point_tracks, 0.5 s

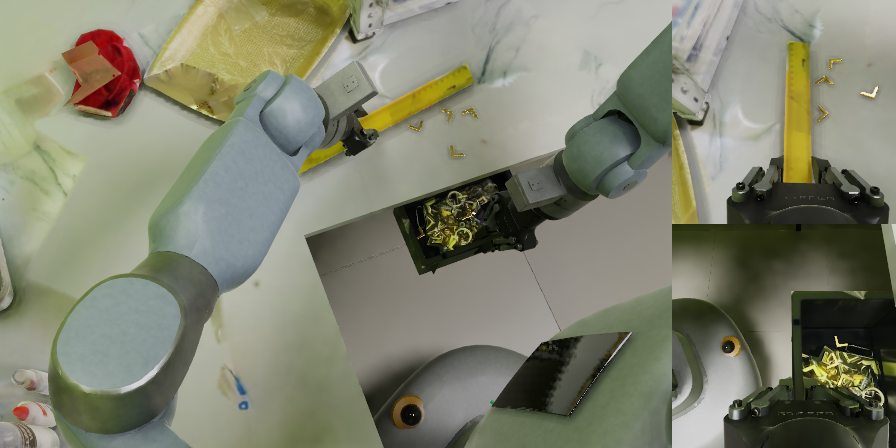R 219 38 1095, -36 41 84, -35 -89 29, 10. L 50 -148 1046, 37 -10 92, 49 86 -10, 31. Camera 978, 0 -31 -95
0: (521.5, 215.5, 0.995)
1: (480.5, 256.9, 1.091)
2: (472.7, 239.4, 1.100)
10: (339.6, 121.8, 0.935)
11: (377.9, 138.8, 1.043)
12: (360.8, 109.7, 1.049)

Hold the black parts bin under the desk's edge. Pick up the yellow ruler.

0: (525.9, 213.7, 0.996)
1: (483.1, 252.2, 1.093)
2: (477.9, 240.6, 1.099)
10: (340.7, 122.0, 0.947)
11: (372.8, 129.6, 1.057)
12: (366.0, 118.4, 1.059)
